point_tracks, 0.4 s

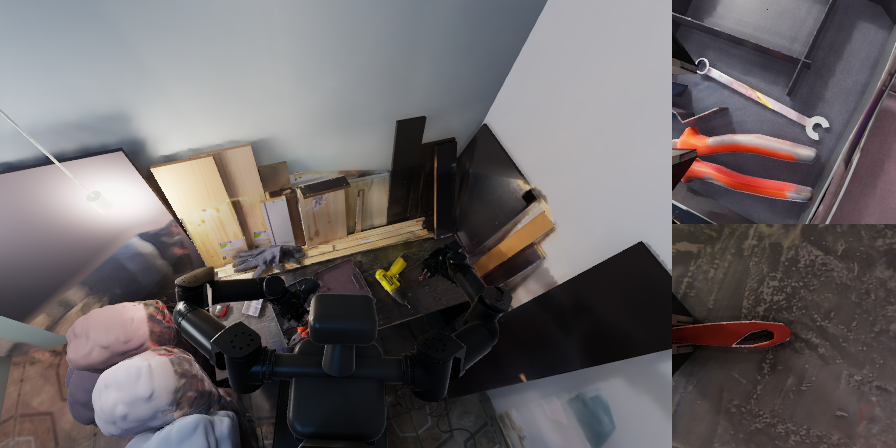R 410 221 1471, -1 49 87, 58 71 -39, 14. L -156 375 1302, -3 50 86, 80 53 -29, 54. Camera 1393, 2 -50 -87
0: (434.8, 263.0, 1.367)
1: (424.8, 270.3, 1.478)
2: (430.2, 276.3, 1.465)
10: (294.2, 310.3, 1.198)
11: (303.9, 324.5, 1.291)
12: (289.6, 313.0, 1.313)

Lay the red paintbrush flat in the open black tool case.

0: (435.1, 262.6, 1.364)
1: (426.2, 271.3, 1.472)
2: (429.3, 274.7, 1.464)
10: (291.9, 309.7, 1.199)
11: (305.0, 326.2, 1.288)
12: (284.4, 310.1, 1.318)
